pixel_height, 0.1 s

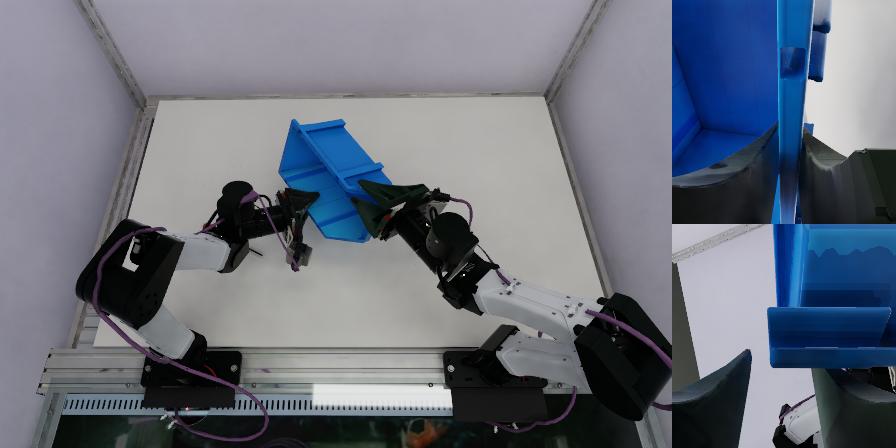R 34 682 442, -59 -3 81, -31 93 -20, 43. L -63 814 513, 92 18 33, -16 98 -11, 8. Camera 942, -2 88 48, 100 2 0

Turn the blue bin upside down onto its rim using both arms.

R363193258500499500499 L316198128500500500492
